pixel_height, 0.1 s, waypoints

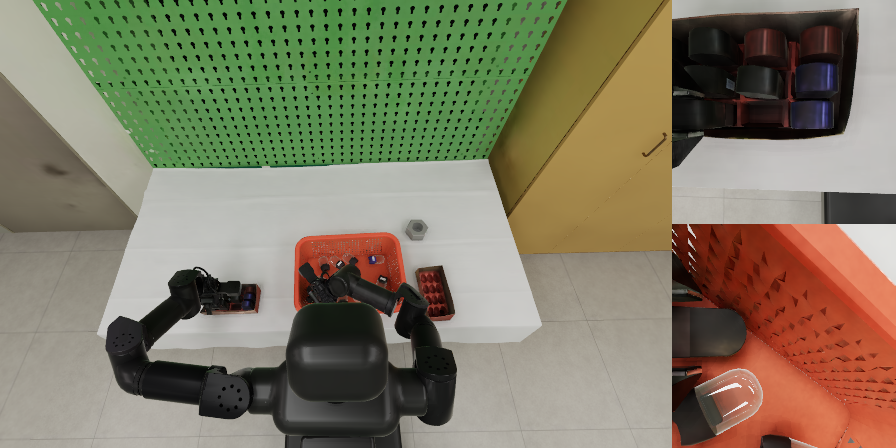R -120 1378 506, -24 93 29, 77 0 63, 47. L -493 1303 449, 2 100 0, 1 0 -100, 22. Camera 1403, -2 85 53, 100 2 0

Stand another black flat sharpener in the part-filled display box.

R316294025500500500499 L219303096500500499478
